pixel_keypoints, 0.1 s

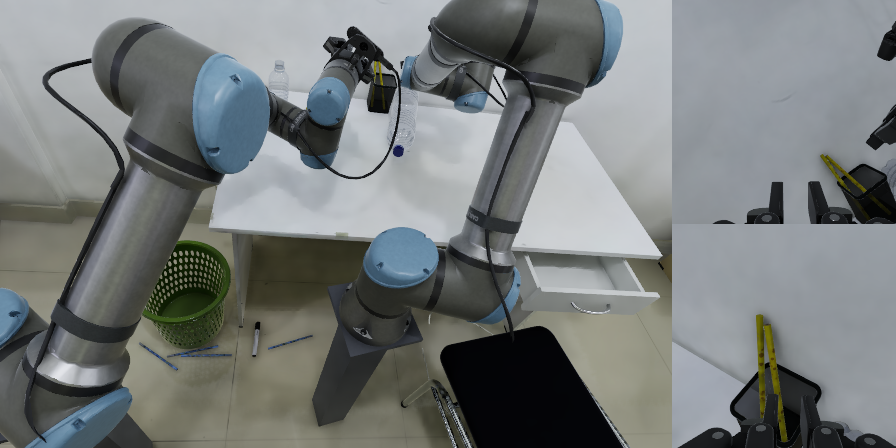R 211 -477 1199, -56 -19 81, 82 -30 49, 18. L 48 -418 961, 23 -65 73, 79 56 26, 19. Camera 1478, 15 -64 -76

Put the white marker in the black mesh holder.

R602251496566260495577258498 L509268500525247499514234501
